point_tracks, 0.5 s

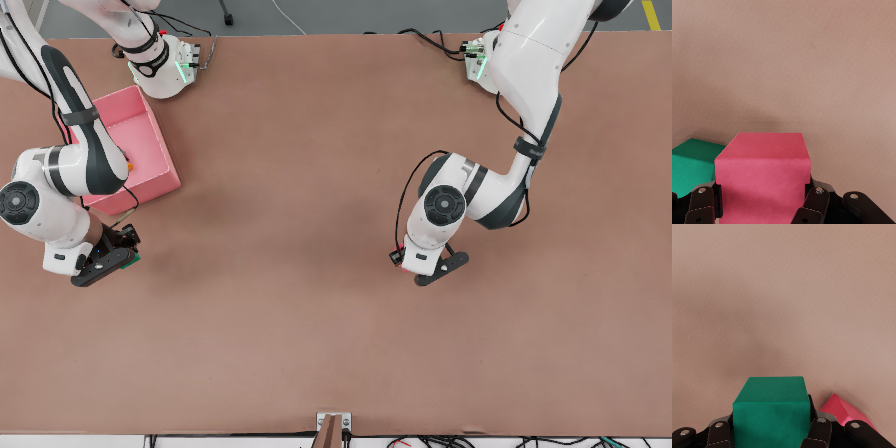R -518 74 981, -1 32 95, -82 53 -19, 51. L 190 78 1011, 2 32 95, -88 46 -14, 57. Camera 1062, -2 -33 -94
0: (97.2, 240.5, 0.867)
1: (137.4, 246.6, 0.988)
2: (110.7, 262.4, 0.974)
10: (419.9, 241.3, 0.897)
11: (398.5, 261.9, 1.005)
12: (424.5, 247.7, 1.016)

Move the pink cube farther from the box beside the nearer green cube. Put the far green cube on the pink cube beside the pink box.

0: (47.7, 230.3, 0.883)
1: (87.2, 242.1, 0.999)
2: (76.0, 248.9, 0.993)
10: (387.5, 234.1, 0.925)
11: (376.6, 251.6, 1.036)
12: (388.6, 245.2, 1.041)
